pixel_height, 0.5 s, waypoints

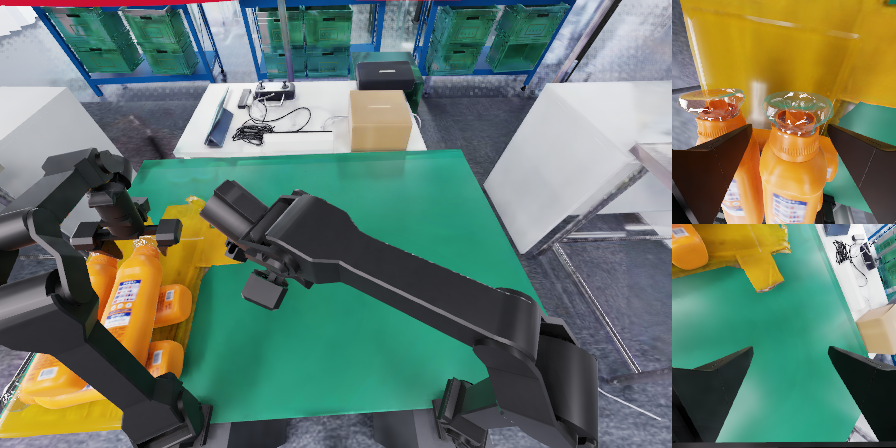R -92 420 256, -19 82 54, 43 -43 80, 86. L -449 534 309, -17 98 -12, 96 20 20, 85. Camera 641, 0 80 59, 100 0 0

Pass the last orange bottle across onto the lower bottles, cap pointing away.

R287247221500500500499 L135247134503501501499
